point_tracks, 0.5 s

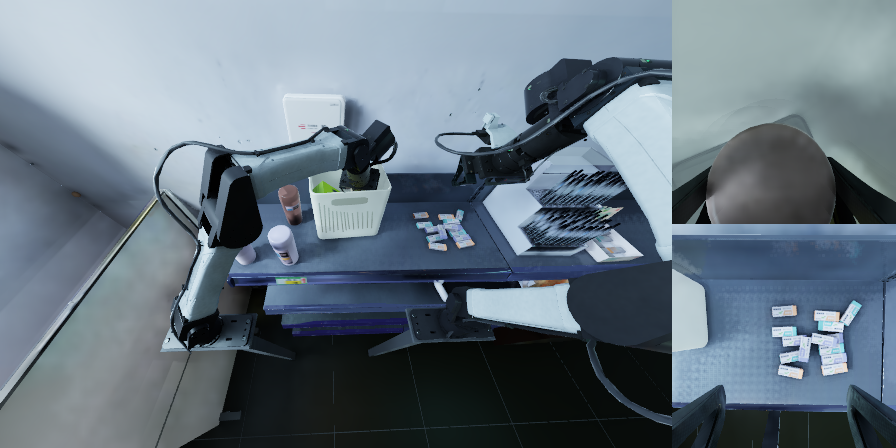R 335 -106 461, -4 22 97, 100 -3 5, 84. L 78 -122 610, 16 8 98, 96 22 -18, 63. Camera 553, 2 -61 -79
0: (522.1, 151.8, 0.344)
1: (452.4, 181.2, 0.458)
2: (493.2, 180.6, 0.463)
10: (358.5, 173.5, 0.492)
11: (372.8, 188.7, 0.603)
12: (347.8, 184.1, 0.618)

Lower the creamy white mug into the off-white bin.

0: (522.1, 151.8, 0.344)
1: (452.3, 181.3, 0.458)
2: (493.3, 180.6, 0.463)
10: (358.3, 173.9, 0.494)
11: (369.4, 188.3, 0.607)
12: (349.9, 184.4, 0.618)
